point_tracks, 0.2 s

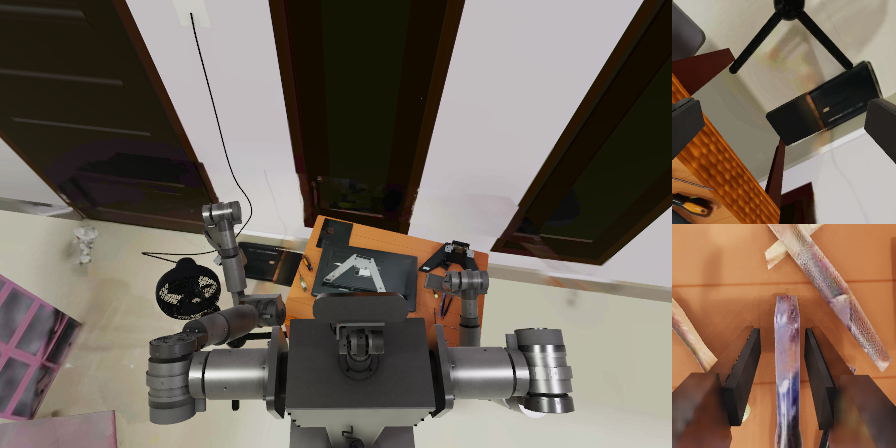R 393 235 1460, 17 24 96, 95 23 -22, 22. L -359 137 1423, 4 55 84, -73 -56 39, 80. Camera 1380, -2 -54 -84
0: (448.2, 286.0, 1.345)
1: (439.1, 287.5, 1.464)
2: (450.9, 290.7, 1.455)
10: (224.7, 245.8, 1.322)
11: (224.9, 254.6, 1.442)
12: (242.9, 271.5, 1.403)

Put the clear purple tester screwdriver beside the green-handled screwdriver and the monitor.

0: (448.6, 286.9, 1.344)
1: (439.0, 288.5, 1.463)
2: (450.7, 291.7, 1.454)
10: (224.6, 245.8, 1.322)
11: (224.8, 254.6, 1.442)
12: (242.8, 271.5, 1.403)
